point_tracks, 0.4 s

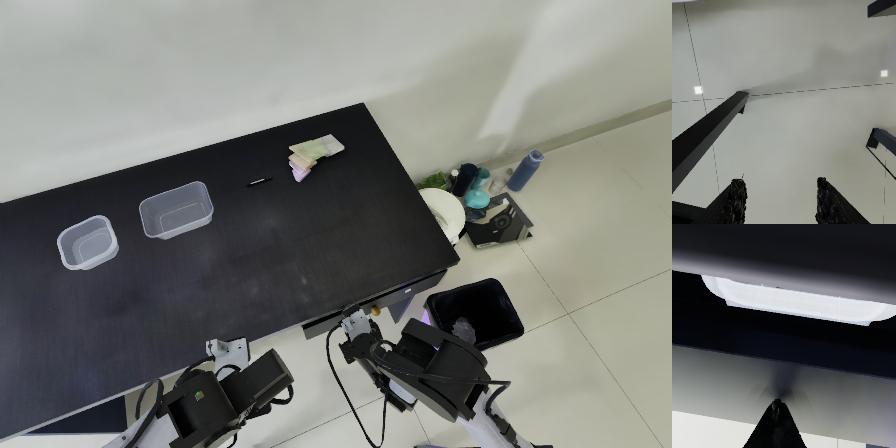R 27 249 917, -41 -37 83, 86 -46 22, 0. L -166 311 664, -6 31 95, 96 -23 14, 35. Camera 832, 1 -49 -87
0: (369.8, 353.9, 0.817)
1: (343.1, 324.3, 0.915)
2: (349.8, 320.2, 0.919)
10: (232.2, 404.0, 0.551)
11: (260.6, 389.3, 0.668)
12: (230.7, 398.3, 0.660)

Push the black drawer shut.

0: (364.9, 344.3, 0.815)
1: (336.2, 313.3, 0.905)
2: (343.0, 309.2, 0.910)
10: (232.0, 403.9, 0.551)
11: (260.7, 389.3, 0.668)
12: (230.5, 398.4, 0.660)
